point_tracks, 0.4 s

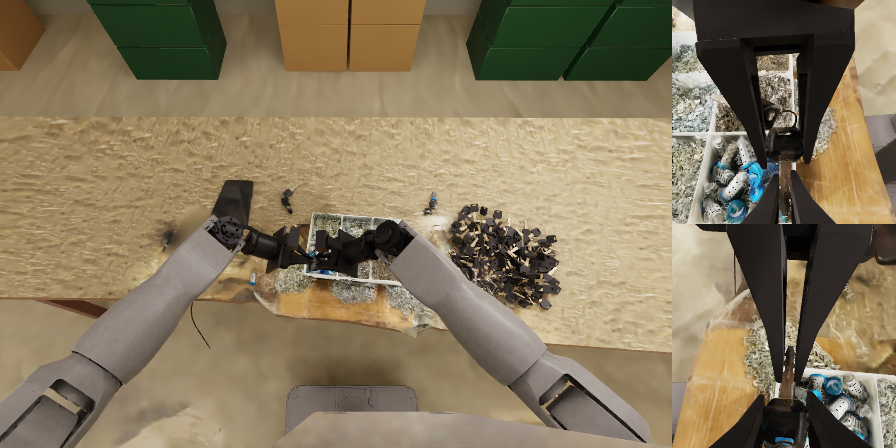R -38 94 820, -76 29 58, 1 -89 46, 25. L -69 89 817, 82 33 47, -10 89 -45, 7. Base. Head 0 63. Camera 884, 0 -45 -89
0: (359.6, 250.1, 0.751)
1: (320.3, 270.8, 0.810)
2: (320.9, 253.6, 0.831)
10: (263.0, 245.8, 0.761)
11: (307.3, 265.5, 0.811)
12: (308.8, 255.1, 0.823)
base: (0.000, 0.000, 0.000)
head: (0.000, 1.104)

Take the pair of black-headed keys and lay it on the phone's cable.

0: (359.6, 250.1, 0.751)
1: (320.2, 273.8, 0.807)
2: (321.0, 250.8, 0.834)
10: (263.0, 245.9, 0.761)
11: (307.5, 264.1, 0.812)
12: (308.6, 256.5, 0.821)
